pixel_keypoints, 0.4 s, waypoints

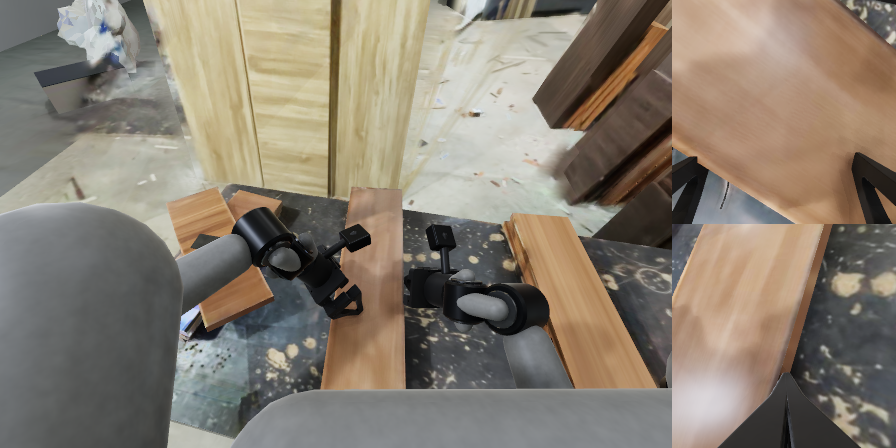R 142 112 651, -36 1 93, 93 8 36, 0. L 18 132 634, 53 53 66, 44 49 -75, 90. Base. Camera 608, -1 -70 -72

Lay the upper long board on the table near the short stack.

R598618542555600535564600535 L466580535516647529491593527 B500500501
